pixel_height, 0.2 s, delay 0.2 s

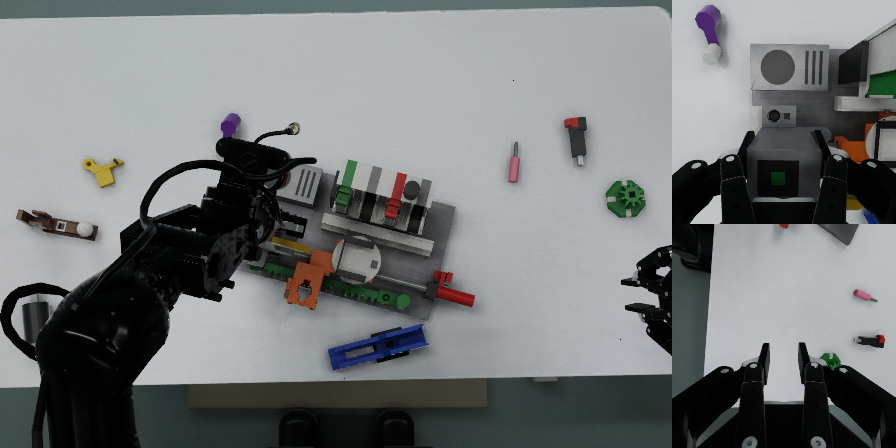R 389 1059 130, -26 94 21, -16 -26 95, 31. L -102 1123 250, 6 97 24, 97 0 -25, 55. Camera 1243, 0 98 21, 100 0 0

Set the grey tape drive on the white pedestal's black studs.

R635295183500500500501 L264216110500500500460
